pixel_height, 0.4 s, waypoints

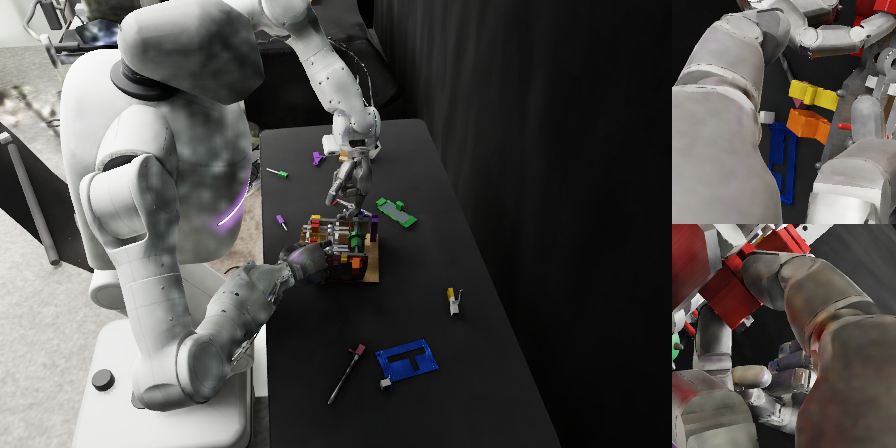R -55 946 815, 8 60 80, -100 4 7, 16, tips -43 -82 195, -41 -106 196, -24 -78 97, -5 -82 91, 16 -87 80. L -3 868 874, -67 37 -65, 43 90 6, 48, tips -50 67 199, -48 123 199, -25 77 99, -5 79 94, 14 83 85. Camera 1058, 0 73 69, 100 0 0

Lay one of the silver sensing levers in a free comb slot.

R313247109500499500484t500500500 L334208190500500500502t500500500i500499500
